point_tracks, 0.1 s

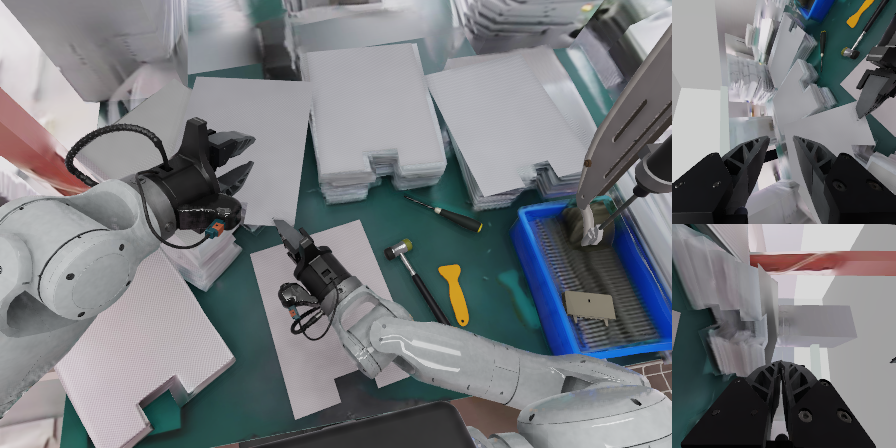R -95 -4 684, -65 -68 34, -1 -43 -90, 2. L -120 -94 535, 46 -47 75, -20 77 60, 30. Camera 790, 0 -41 -91
0: (325.5, 272.5, 0.643)
1: (281.8, 224.5, 0.694)
2: (280.1, 219.0, 0.674)
10: (178.3, 189.8, 0.444)
11: (245.1, 169.7, 0.550)
12: (247.4, 136.9, 0.520)

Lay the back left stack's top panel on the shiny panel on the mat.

0: (339.4, 283.6, 0.638)
1: (292.8, 235.9, 0.688)
2: (291.3, 231.0, 0.670)
10: (178.4, 189.9, 0.444)
11: (245.2, 169.8, 0.550)
12: (247.5, 137.1, 0.520)
